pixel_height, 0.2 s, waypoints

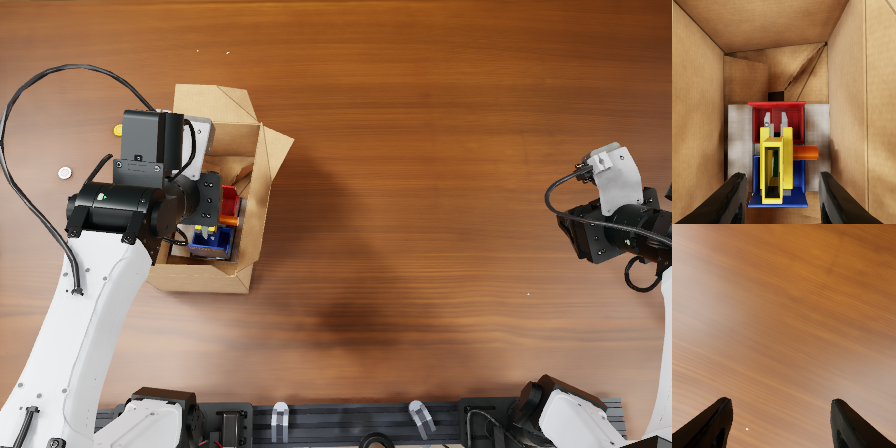R 334 730 244, -19 87 46, 93 1 37, 49. L -185 723 276, 6 89 44, 99 0 -13, 37. Camera 908, 0 95 30, 100 0 0

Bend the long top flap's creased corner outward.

R579215178500500499501 L259134212481483530463
